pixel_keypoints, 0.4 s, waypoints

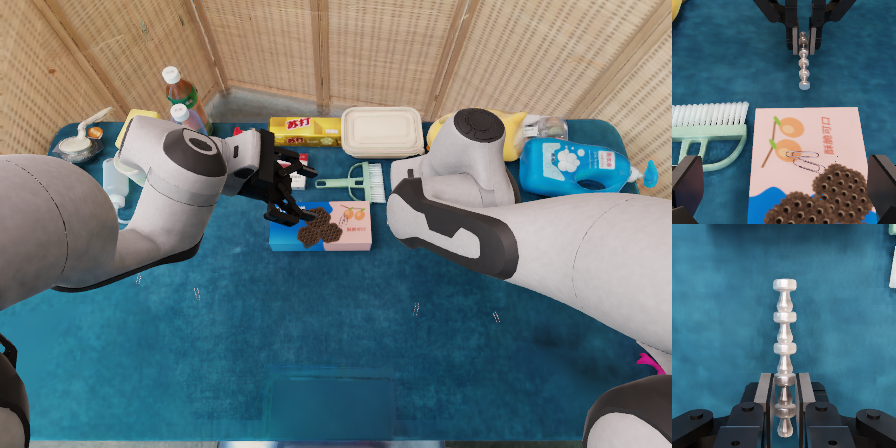R 169 -10 843, -8 38 92, -1 -92 38, 11. L -45 -56 769, 78 20 59, 3 93 -36, 80. Camera 834, 0 -38 -92

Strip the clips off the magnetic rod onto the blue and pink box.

R592468532577510531577497526 L413436481470502480470428487
